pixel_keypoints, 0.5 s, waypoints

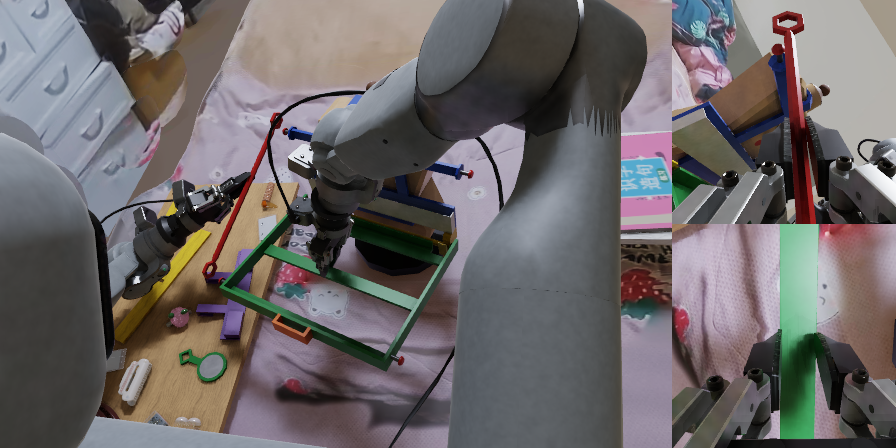R -15 78 911, -6 62 78, 53 -64 56, 24. L -162 -85 953, 82 -55 -15, -35 -28 -89, 10. Camera 860, -22 -64 -74

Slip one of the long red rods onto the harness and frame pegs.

R495503499489572507494560492 L366496514411438516417444506
